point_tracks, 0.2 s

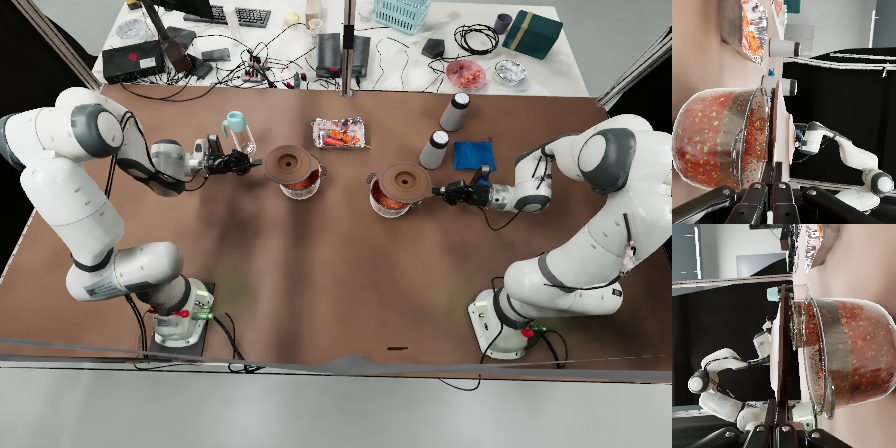R 343 -112 1100, -99 -11 9, 3 48 87, 3. L -281 -221 1154, 99 -6 11, 7 -48 -87, 3. Camera 1110, 1 -42 -91
0: (471.7, 195.0, 1.088)
1: (436.6, 189.6, 1.090)
2: (434.9, 193.5, 1.110)
10: (223.9, 164.0, 1.140)
11: (257.7, 160.8, 1.143)
12: (258.6, 164.9, 1.164)

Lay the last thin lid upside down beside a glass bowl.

0: (492.9, 182.1, 1.019)
1: (454.6, 176.6, 1.028)
2: (453.2, 181.9, 1.041)
10: (205.8, 155.6, 1.078)
11: (241.9, 151.6, 1.088)
12: (242.8, 156.9, 1.101)
